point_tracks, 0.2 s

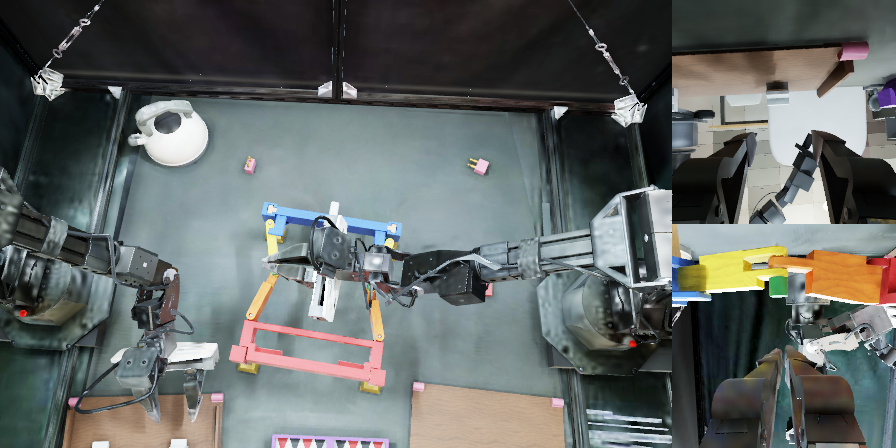R -100 60 781, -96 -6 27, -15 93 -34, 0. L -248 295 801, 6 99 15, 100 -5 -3, 45. Camera 924, 1 -35 -94
0: (346.7, 270.9, 0.749)
1: (270.8, 257.7, 0.784)
2: (268.2, 270.4, 0.777)
10: (167.0, 341.0, 0.784)
11: (196.0, 414.4, 0.800)
12: (154.1, 416.2, 0.802)

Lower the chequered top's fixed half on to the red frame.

0: (346.8, 271.0, 0.749)
1: (270.8, 257.8, 0.784)
2: (268.2, 270.6, 0.777)
10: (167.3, 341.4, 0.785)
11: (196.6, 414.7, 0.801)
12: (153.9, 416.5, 0.803)
